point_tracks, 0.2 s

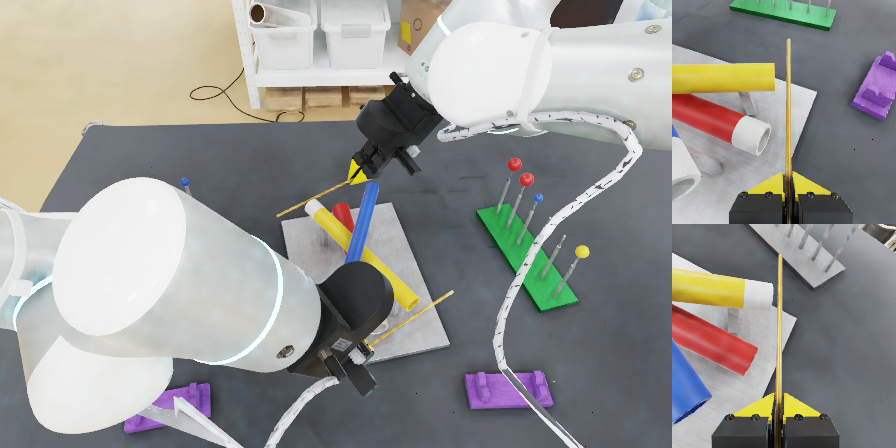R 35 -75 753, -54 61 58, -54 -78 31, 3. L 30 153 568, 41 36 84, 56 62 -55, 4. Camera 592, -1 -66 -75
0: (404.7, 121.9, 0.683)
1: (361.9, 182.4, 0.750)
2: (353.7, 171.4, 0.757)
10: (316.4, 334.5, 0.468)
11: (366.7, 358.5, 0.562)
12: (355.1, 343.5, 0.574)

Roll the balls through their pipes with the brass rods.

0: (408.6, 105.0, 0.656)
1: (363.2, 168.6, 0.723)
2: (356.0, 159.0, 0.730)
10: (316.5, 334.6, 0.467)
11: (365.9, 357.5, 0.562)
12: (356.0, 344.7, 0.573)
